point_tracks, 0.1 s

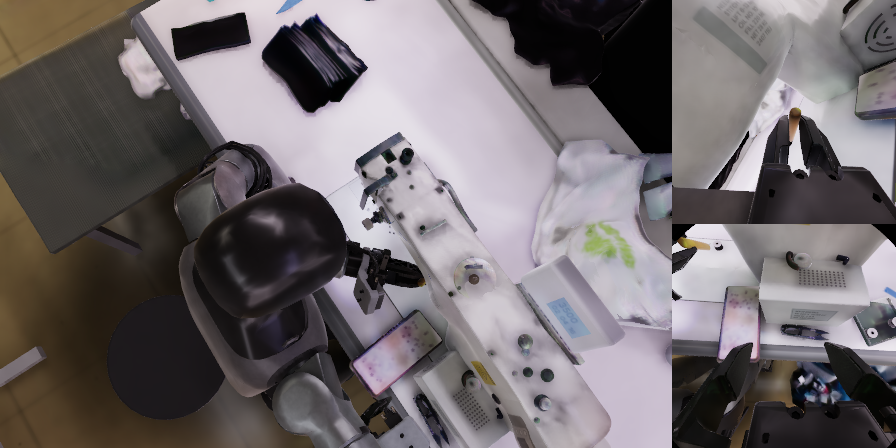R 108 318 914, 54 -25 81, 60 79 -15, 81. L 145 93 979, 97 23 3, -19 75 63, 11. Camera 1051, 0 -19 -98
0: (366.9, 469.3, 0.817)
1: (384.9, 398.0, 0.922)
2: (423.9, 451.6, 0.906)
10: (352.6, 262.5, 0.976)
11: (418.7, 284.8, 0.989)
12: (424.0, 272.0, 0.969)

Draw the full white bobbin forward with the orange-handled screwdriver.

0: (366.9, 469.3, 0.817)
1: (384.6, 397.7, 0.922)
2: (424.0, 451.8, 0.906)
10: (357.1, 262.3, 0.974)
11: (424.6, 281.1, 0.983)
12: (427.9, 272.9, 0.971)
